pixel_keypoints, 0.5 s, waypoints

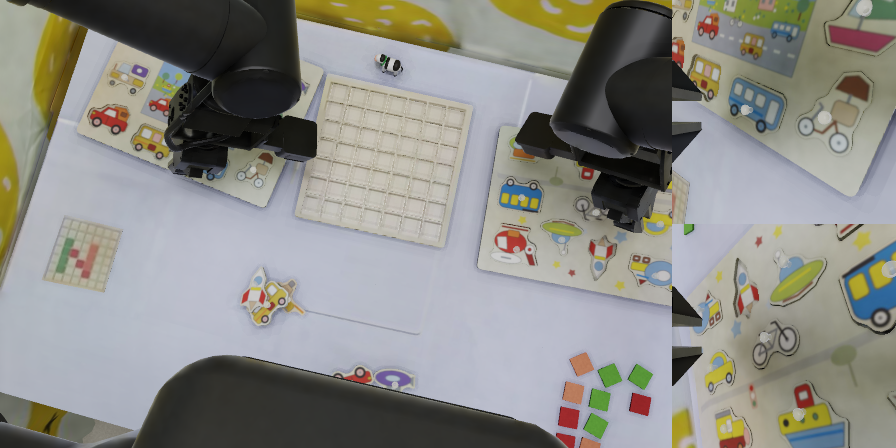R 392 -10 753, 47 42 78, 54 -83 12, 15. L -209 -91 774, -48 14 86, -1 99 -16, 16. Camera 821, 0 -16 -99

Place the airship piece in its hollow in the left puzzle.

R791421500790507499804469500 L364367476339426480340382481
